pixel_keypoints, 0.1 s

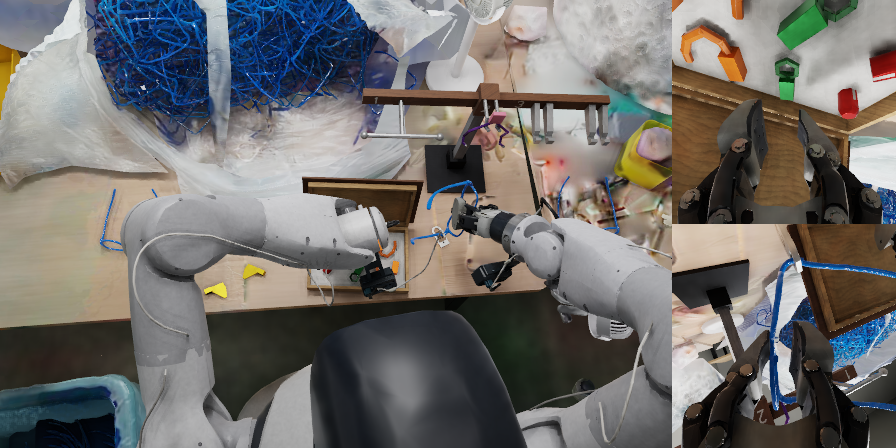R 238 -27 1065, -47 -28 84, -88 12 -46, 17. L 39 26 1156, 4 4 100, -94 34 2, 27. Camera 1144, 0 -34 -94

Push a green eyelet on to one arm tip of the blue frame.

R668506500627479496618480504 L518521510507528509530516509
